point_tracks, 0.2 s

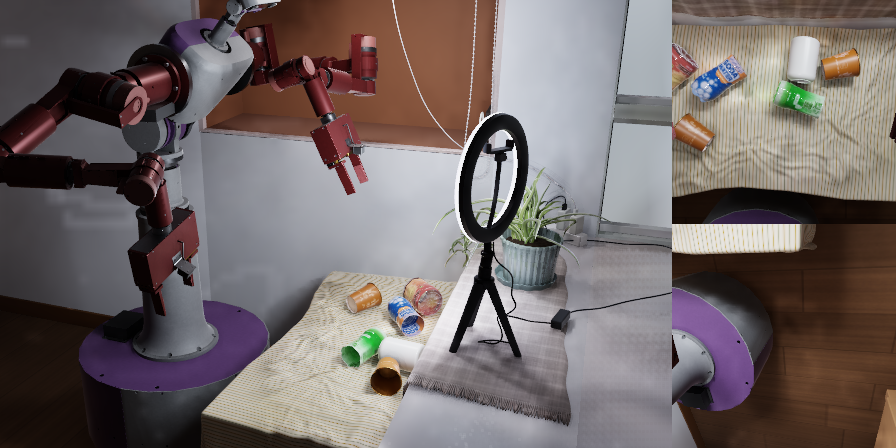R -328 143 1492, 3 83 55, -40 52 -76, 92. L 48 -98 1757, 40 90 17, -33 32 -89, 92. Camera 957, 0 -94 -34
0: (165.3, 246.2, 1.426)
1: (189.6, 278.6, 1.535)
2: (158.6, 311.1, 1.450)
10: (336.2, 136.6, 1.736)
11: (348.9, 189.2, 1.707)
12: (363.1, 176.8, 1.807)

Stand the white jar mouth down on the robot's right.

0: (166.7, 234.5, 1.399)
1: (193.2, 267.7, 1.508)
2: (162.9, 301.2, 1.424)
